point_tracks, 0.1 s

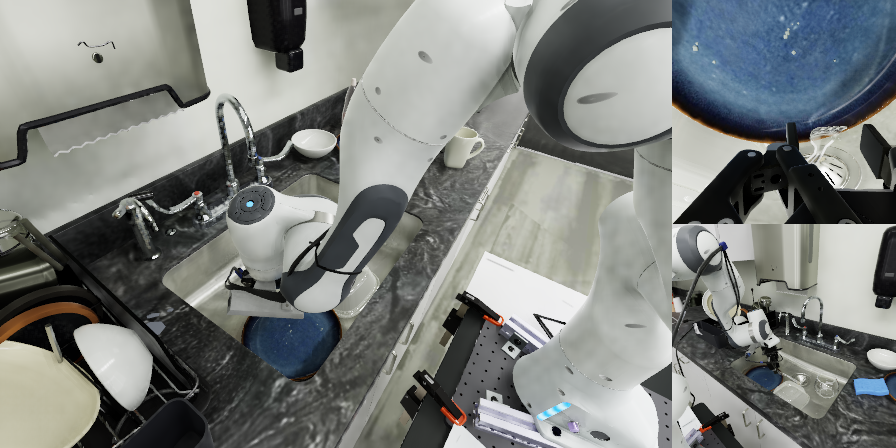R -128 163 747, -3 56 83, -100 -8 2, 50. Camera 543, 5 -75 -66
0: (273.2, 272.4, 0.648)
1: (295.3, 296.3, 0.747)
2: (264.9, 293.9, 0.748)

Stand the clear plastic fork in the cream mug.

0: (274.1, 273.4, 0.657)
1: (295.7, 296.7, 0.756)
2: (265.7, 294.3, 0.757)
